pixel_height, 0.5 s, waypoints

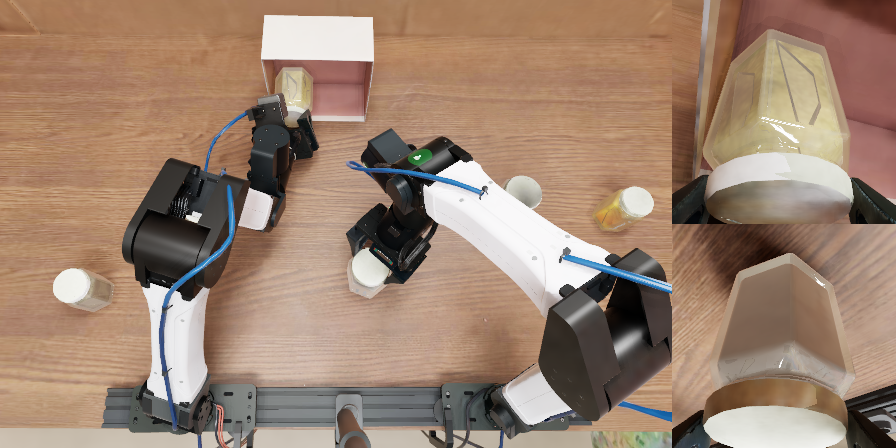R 71 686 156, -29 91 -31, 74 1 -67, 64. L -74 752 465, 15 35 93, 94 -34 -2, 66. Camera 791, 2 95 31, 100 -2 0

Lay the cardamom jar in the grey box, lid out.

R374265101499499499459 L294123045499500500519
